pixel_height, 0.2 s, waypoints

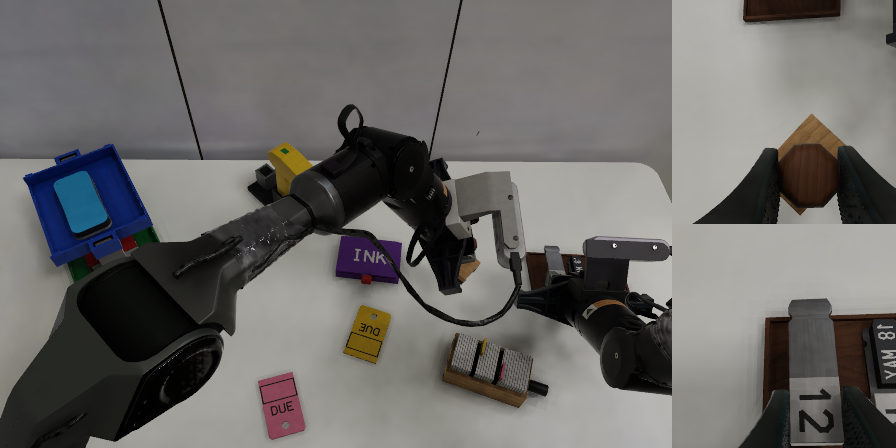R 309 642 378, 4 63 77, 100 0 -5, 21. L 160 559 380, 50 85 15, 0 17 -98, 24. Camera 688, 0 80 59, 100 0 0

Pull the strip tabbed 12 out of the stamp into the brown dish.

R562281046500500501479 L466246130500500500476
